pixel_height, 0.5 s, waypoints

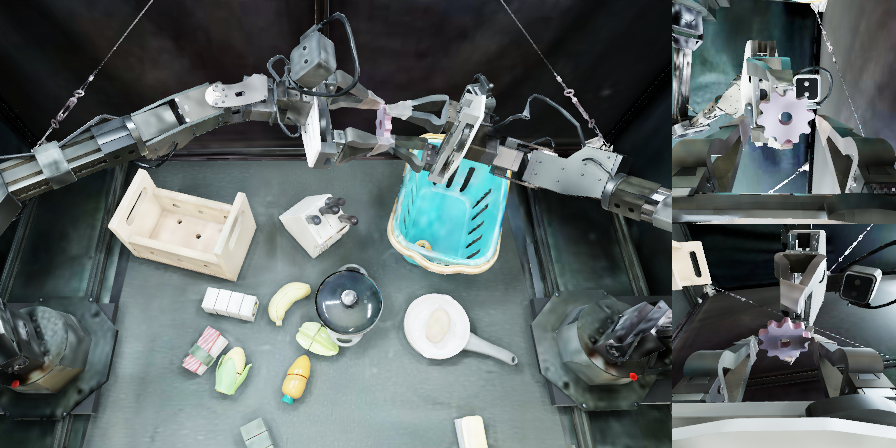R 81 514 408, -96 -10 27, 12 -99 6, 51. L 68 506 405, 96 26 11, -12 2 99, 62. Camera 850, 1 90 44, 100 -1 0

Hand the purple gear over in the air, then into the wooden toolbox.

R389125337500500500486 L380122345500500500449
